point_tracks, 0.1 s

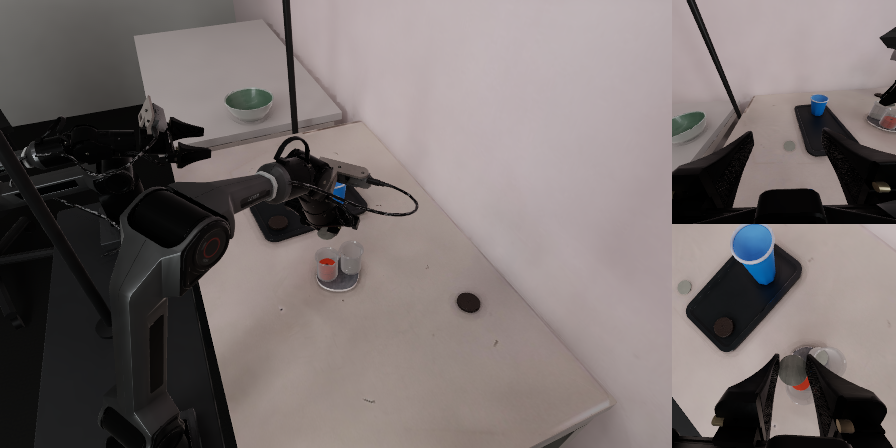R -17 6 862, 14 38 91, 93 27 -26, 35. L -312 -186 978, 89 -7 45, 39 64 -67, 94. Camera 702, 0 -73 -69
0: (316.5, 201.6, 0.752)
1: (315.0, 223.5, 0.869)
2: (340.1, 230.9, 0.855)
10: (142.2, 141.8, 0.924)
11: (204.2, 156.0, 0.941)
12: (195.5, 130.5, 1.016)

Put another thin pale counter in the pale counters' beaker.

0: (323.6, 206.5, 0.731)
1: (327.0, 227.1, 0.848)
2: (346.5, 233.2, 0.835)
10: (142.3, 141.8, 0.924)
11: (204.2, 156.0, 0.940)
12: (195.6, 130.6, 1.016)
